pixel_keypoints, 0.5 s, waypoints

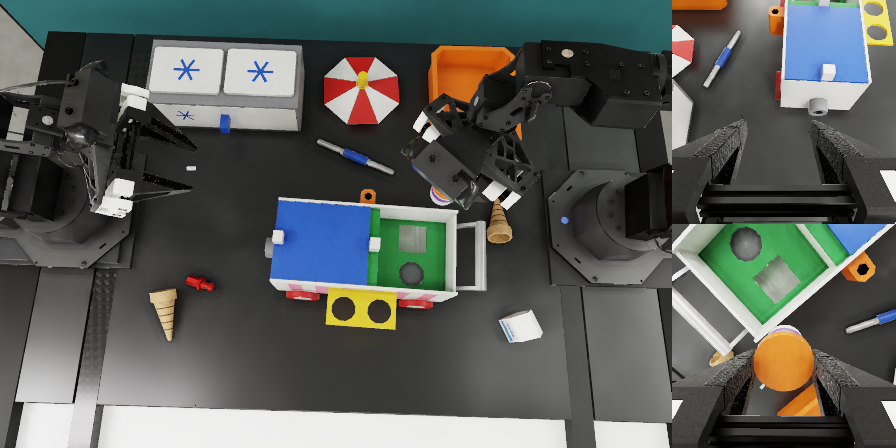R 153 -55 626, -18 43 89, -70 -68 19, 42. L -192 -73 596, 81 18 56, -3 97 -26, 49. Camera 791, 1 -26 -97

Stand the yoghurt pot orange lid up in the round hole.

R640426429608512446595499432 L247376500348456499354376501
